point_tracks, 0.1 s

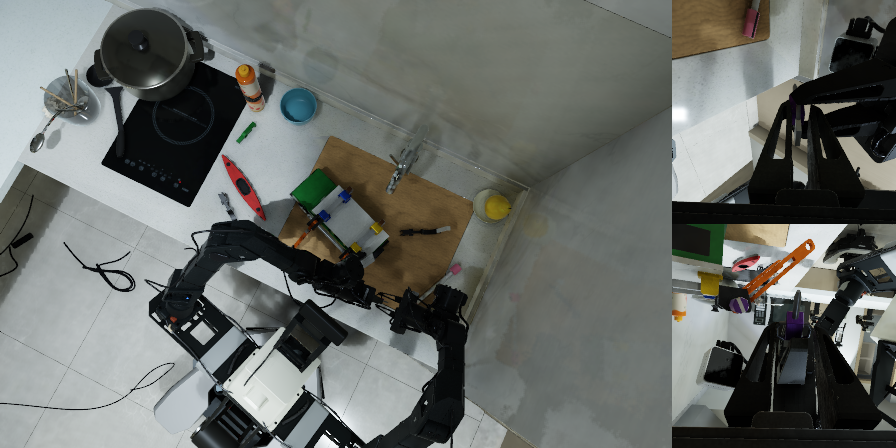R 118 197 1262, -77 -28 58, -38 92 -7, 24. L 105 194 1267, 75 35 57, 55 15 -82, 9. Camera 1458, 1 -16 -99
0: (422.1, 318.8, 1.193)
1: (384.9, 292.6, 1.263)
2: (378.3, 308.6, 1.260)
10: (342.3, 286.4, 1.199)
11: (380.2, 300.6, 1.255)
12: (373.1, 297.5, 1.279)

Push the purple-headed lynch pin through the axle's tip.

0: (422.0, 318.9, 1.193)
1: (386.0, 289.9, 1.264)
2: (377.2, 311.3, 1.260)
10: (342.5, 285.9, 1.199)
11: (379.2, 299.5, 1.259)
12: (374.4, 297.4, 1.276)
